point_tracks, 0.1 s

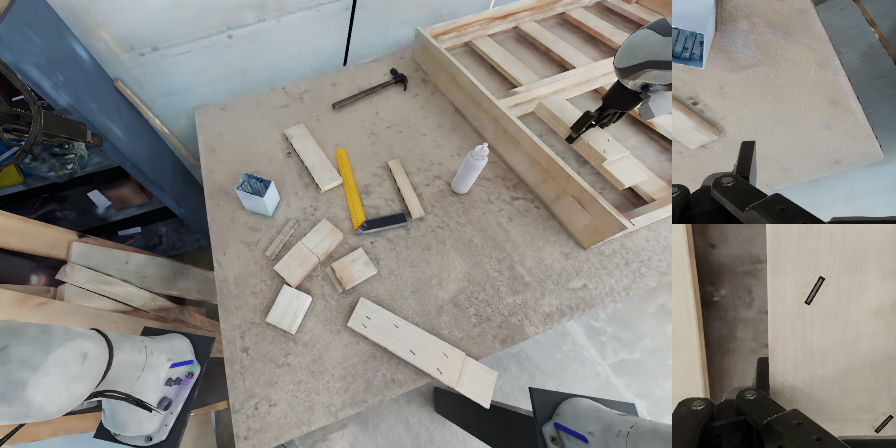R 722 -255 751, 3 48 88, -95 29 -13, 77. L -464 -150 460, 13 0 99, -99 -8 13, 88. Camera 684, -7 -48 -88
0: (618.8, 101.0, 0.646)
1: (593.9, 133.8, 0.757)
2: (566.9, 141.9, 0.745)
10: (-20.7, 112.2, 0.341)
11: (54.5, 139.9, 0.467)
12: (106.1, 142.3, 0.453)

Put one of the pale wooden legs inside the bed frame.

0: (608.0, 114.9, 0.688)
1: (582.3, 145.1, 0.796)
2: (566.9, 150.5, 0.790)
